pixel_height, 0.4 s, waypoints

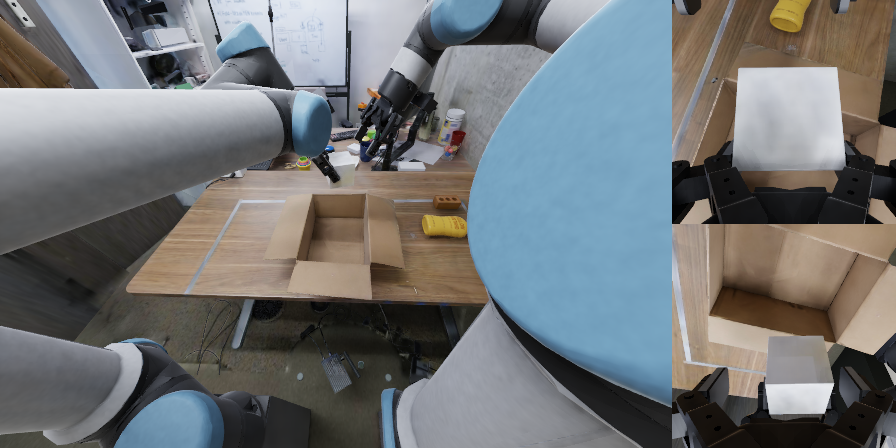R 67 234 502, -49 86 -12, 22 -1 -97, 85. L -16 282 468, 49 87 12, 23 0 -97, 62. Camera 615, -1 72 69, 100 2 0

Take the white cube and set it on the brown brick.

R359146388501499499501 L332170333500500500460
